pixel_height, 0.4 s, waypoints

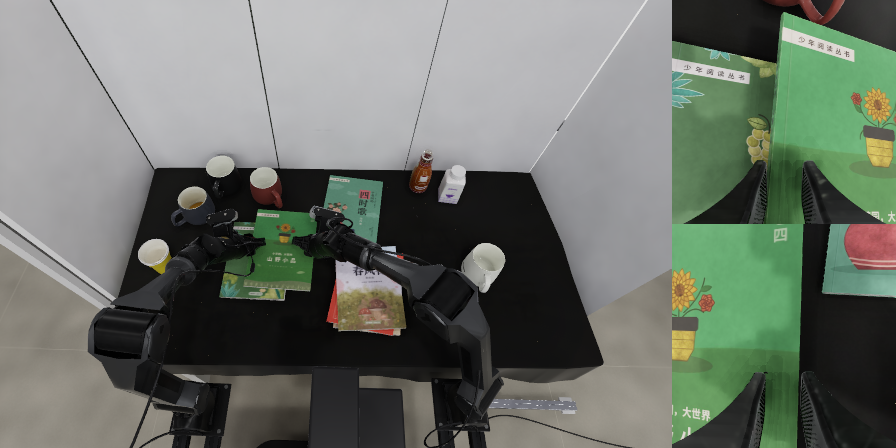R -51 902 478, -32 86 40, 93 37 -4, 19. L -210 896 486, 30 79 53, 93 -36 0, 20. Camera 970, 1 85 52, 100 -1 0

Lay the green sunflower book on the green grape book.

R284247078505497507499 L237252062497508496499
